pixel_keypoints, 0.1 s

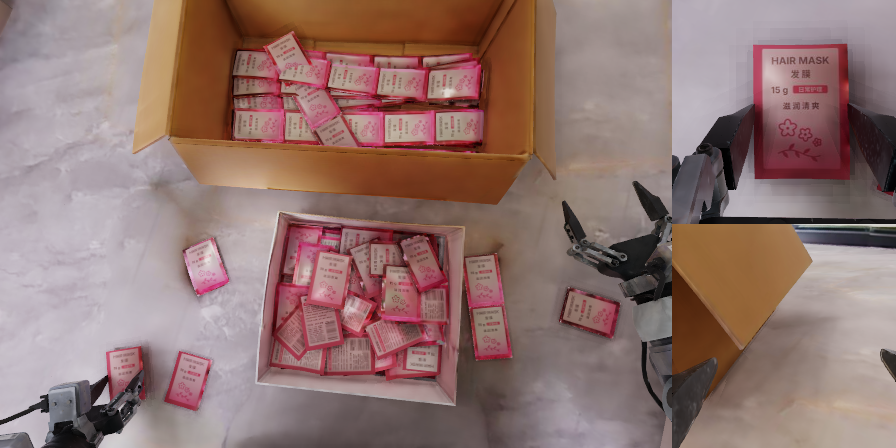R 373 -46 580, -24 -89 38, 96 -27 -3, 101. L -352 254 675, -3 -29 96, 99 -17 -2, 58. Camera 713, -4 -14 -99

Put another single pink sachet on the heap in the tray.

L250822434315725445272736445
